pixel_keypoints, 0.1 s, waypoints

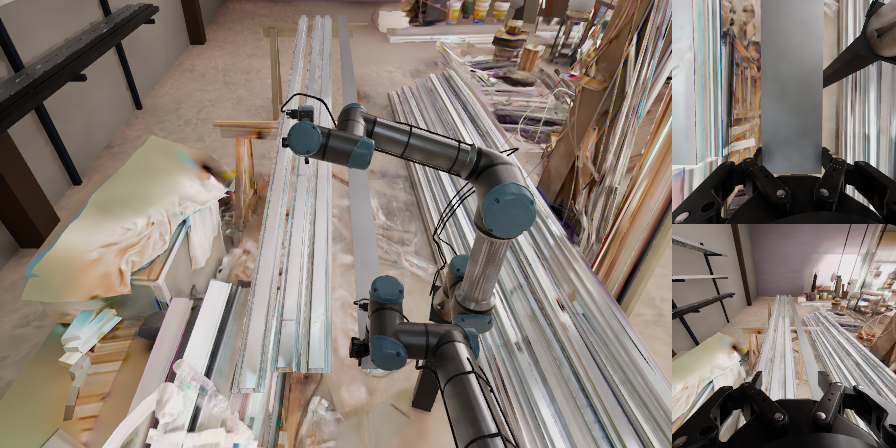R -76 -235 1152, -2 -16 99, 100 0 2, 87. L 109 379 1071, -1 76 65, 100 0 2, 86. Camera 1912, 1 -75 -66

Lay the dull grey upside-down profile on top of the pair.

R472378500456381500492381500 L524659504538696504505697504
